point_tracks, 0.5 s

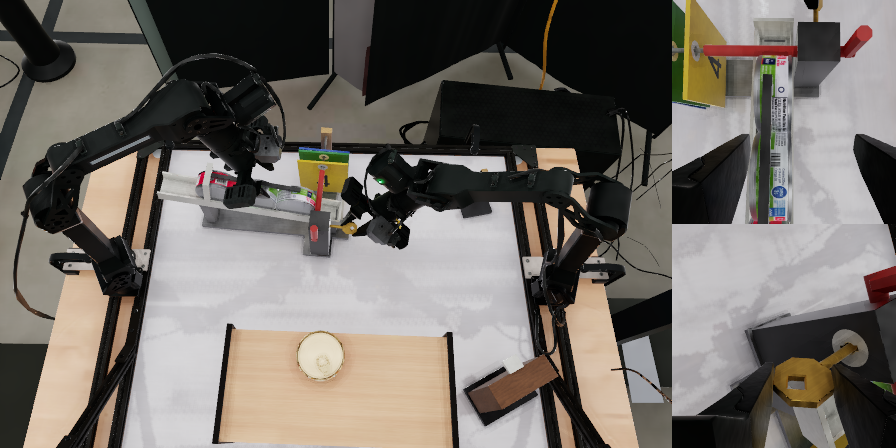R 32 6 1018, -68 38 63, -70 -59 -40, 30. L -130 -82 918, 38 41 83, -8 91 -41, 54. Camera 1066, 1 -40 -92
0: (395.0, 203.7, 0.943)
1: (359.5, 234.2, 1.028)
2: (342.9, 219.8, 1.008)
10: (230.4, 145.7, 0.819)
11: (263.6, 197.9, 0.903)
12: (268.9, 163.5, 0.933)

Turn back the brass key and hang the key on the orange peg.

0: (394.3, 220.2, 0.927)
1: (354.5, 229.7, 1.022)
2: (347.8, 225.7, 1.011)
10: (230.4, 145.7, 0.819)
11: (263.5, 197.9, 0.903)
12: (268.8, 163.6, 0.933)
